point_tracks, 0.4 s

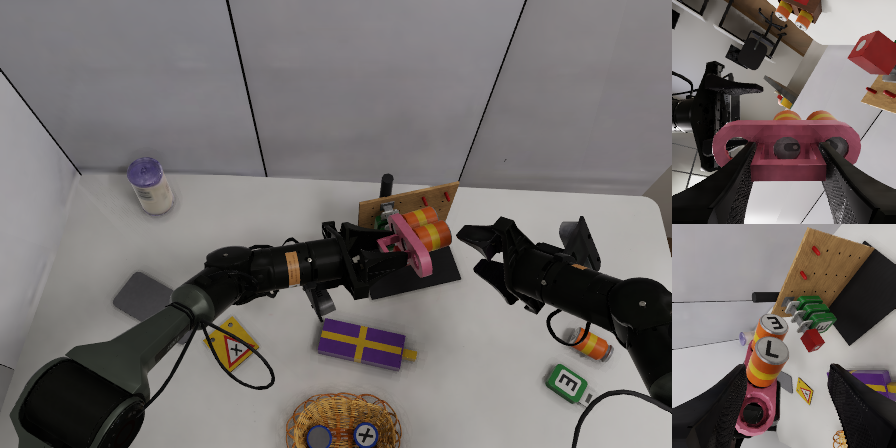R 194 37 739, -58 -26 77, 46 68 58, 64. L 78 36 756, 96 -14 23, -27 -50 82, 48. Camera 942, -1 -46 -89
0: (555.2, 281.0, 0.646)
1: (467.3, 230.3, 0.714)
2: (486.0, 270.0, 0.763)
10: (308.1, 263.3, 0.728)
11: (383.1, 237.3, 0.783)
12: (400.2, 263.4, 0.728)

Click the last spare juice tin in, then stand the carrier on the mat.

0: (582.5, 286.3, 0.657)
1: (489.0, 261.6, 0.745)
2: (529.6, 280.8, 0.783)
10: (308.2, 263.5, 0.728)
11: (388.5, 245.6, 0.765)
12: (394.4, 254.6, 0.746)
